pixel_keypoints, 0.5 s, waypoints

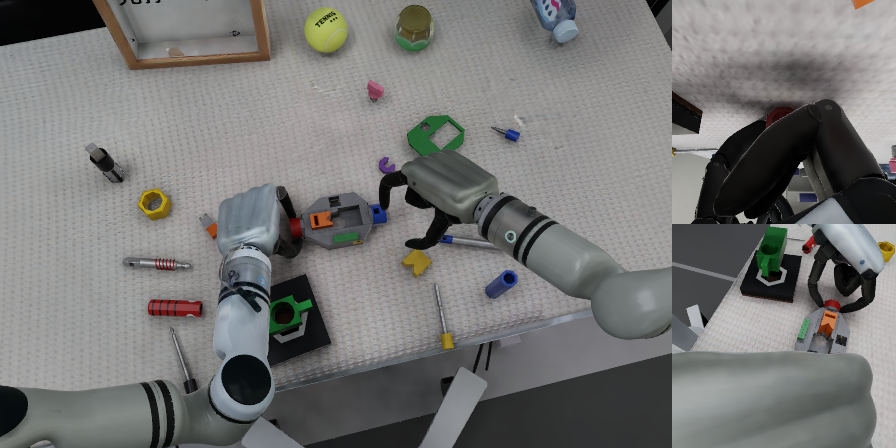R 83 -1 737, -62 57 54, -52 -81 27, 51, tips -19 90 119, -33 132 136, -29 87 77, -41 86 60, -60 81 54. L -58 6 794, 68 9 72, -21 -93 31, 28, tips 17 94 112, 42 116 138, 36 84 80, 49 85 63, 64 81 53. Camera 770, 0 -32 -95

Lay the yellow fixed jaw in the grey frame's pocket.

R648431505600551504568496500t500501499i500498500 L389495500458496495460516505t500500500i500500500
